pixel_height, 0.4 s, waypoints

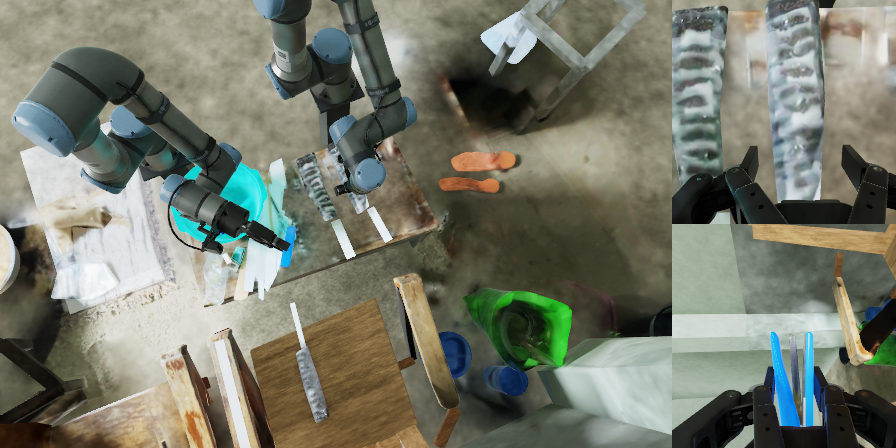R -122 1106 226, 89 9 -45, -8 100 4, 36. L 59 1385 477, -9 97 24, 93 0 36, 77. Camera 1427, 0 97 25, 100 0 0

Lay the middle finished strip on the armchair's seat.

R285247322500500500499 L353186013500500500460
